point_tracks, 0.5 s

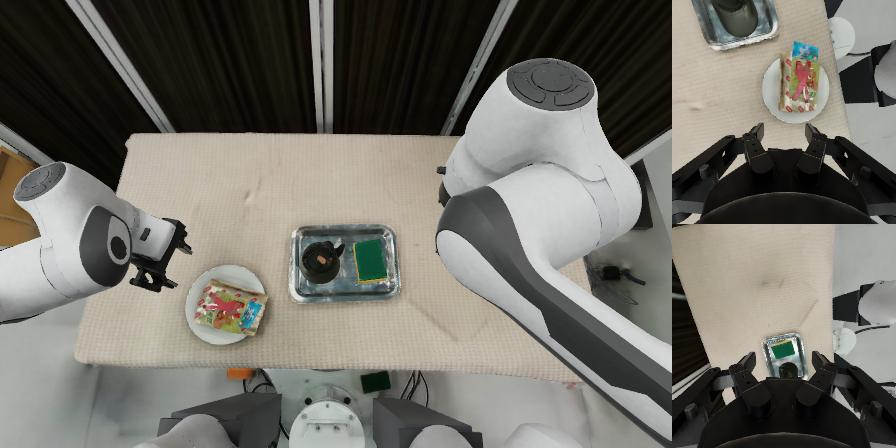R 181 2 613, 0 37 93, -15 92 -37, 85. L -327 88 758, 16 44 88, -27 88 -39, 64. Camera 876, 0 -37 -93
0: (467.6, 192.7, 0.502)
1: (445.1, 197.0, 0.632)
2: (442.4, 254.6, 0.594)
10: (141.8, 243.9, 0.652)
11: (169.4, 285.8, 0.742)
12: (186.9, 248.2, 0.775)

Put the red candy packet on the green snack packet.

0: (467.6, 192.7, 0.502)
1: (445.1, 197.0, 0.633)
2: (442.4, 254.7, 0.594)
10: (137.6, 242.4, 0.650)
11: (163.3, 286.0, 0.737)
12: (182.0, 248.7, 0.772)
